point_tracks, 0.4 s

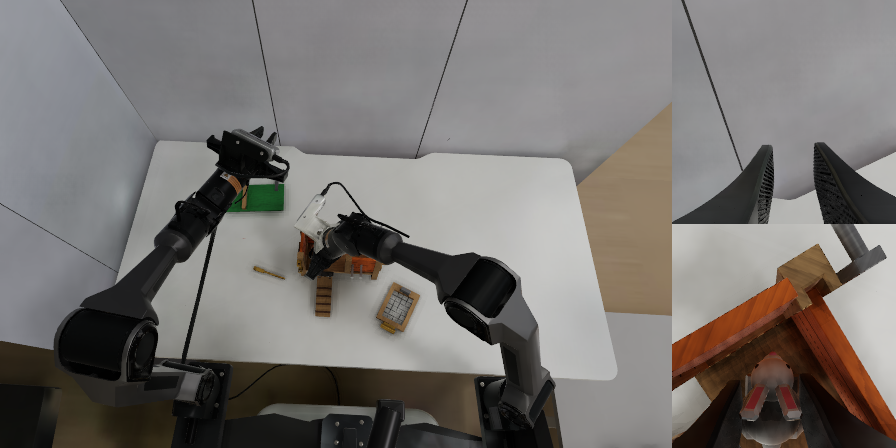R -39 65 944, -32 22 92, 52 -77 36, 30. L -140 -175 801, 39 -71 58, 90 43 -9, 23. Camera 968, 1 -42 -91
0: (335.6, 242.8, 0.833)
1: (313.6, 260.3, 0.935)
2: (325.1, 243.4, 0.953)
10: (233.2, 175.0, 0.732)
11: (275.3, 140.6, 0.799)
12: (256.4, 131.9, 0.803)

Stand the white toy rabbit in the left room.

0: (335.9, 242.7, 0.833)
1: (312.3, 262.6, 0.932)
2: (326.9, 240.9, 0.955)
10: (233.2, 175.1, 0.732)
11: (278.1, 141.9, 0.799)
12: (253.7, 130.7, 0.804)
